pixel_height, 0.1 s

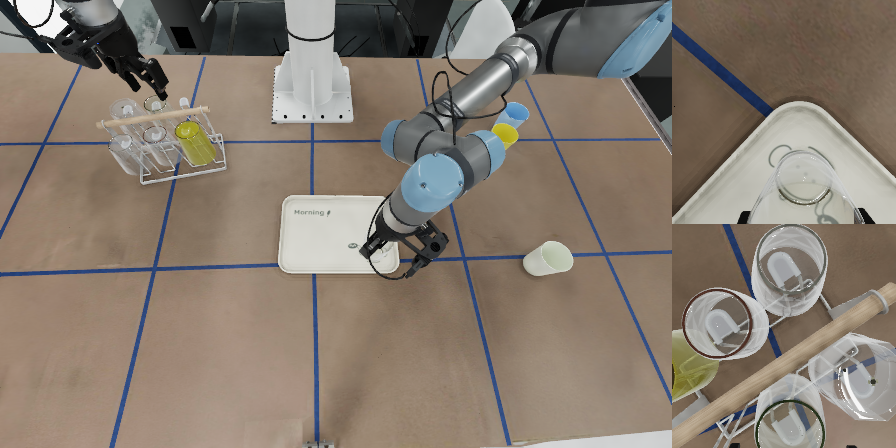R -431 514 575, 0 100 0, -93 0 36, 74. L 132 634 244, -8 99 8, -71 0 -71, 72. Camera 704, 4 91 41, 100 -5 0

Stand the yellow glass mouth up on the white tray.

R150093190500500500499 L377240074500500500459
